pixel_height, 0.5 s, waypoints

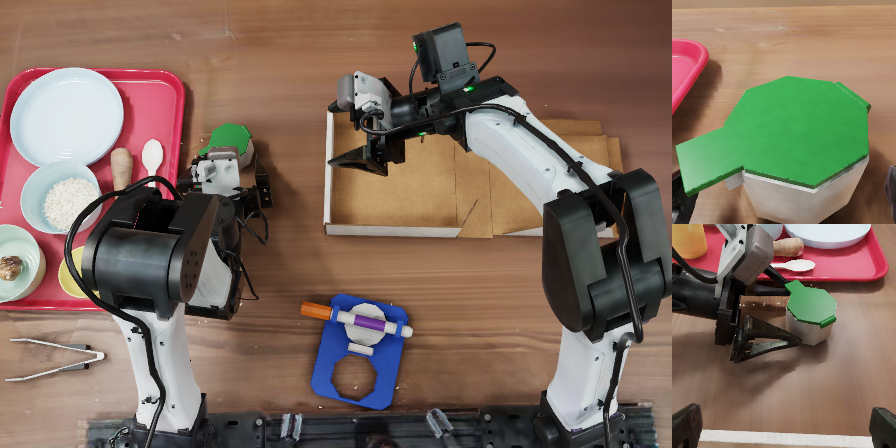R -3 763 362, -87 49 0, 0 0 100, 79. L -177 875 365, -4 32 95, 100 0 5, 89. Camera 905, -1 96 29, 100 1 0

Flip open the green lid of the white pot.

R338134142500500500499 L217187066480518516501
